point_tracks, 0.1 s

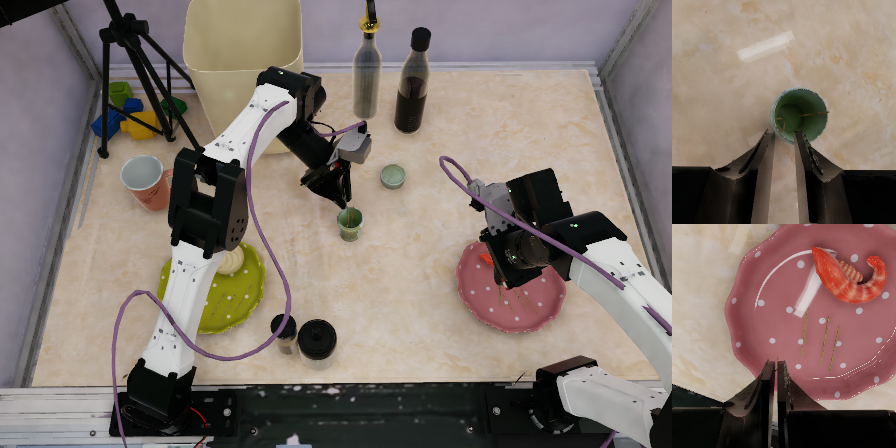R 272 85 920, -19 15 97, 88 -40 24, 1. L 18 -47 1008, 71 64 30, -41 71 -57, 13. Camera 953, -1 -48 -88
0: (538.7, 270.5, 0.803)
1: (494.1, 277.9, 0.917)
2: (504.1, 272.6, 0.922)
10: (298.2, 153.4, 0.972)
11: (342.2, 204.4, 0.998)
12: (349.4, 192.1, 1.017)

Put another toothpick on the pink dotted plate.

0: (539.3, 271.3, 0.805)
1: (496.2, 276.0, 0.921)
2: (506.2, 271.3, 0.925)
10: (298.6, 151.8, 0.967)
11: (345.1, 201.6, 0.989)
12: (352.5, 189.0, 1.007)
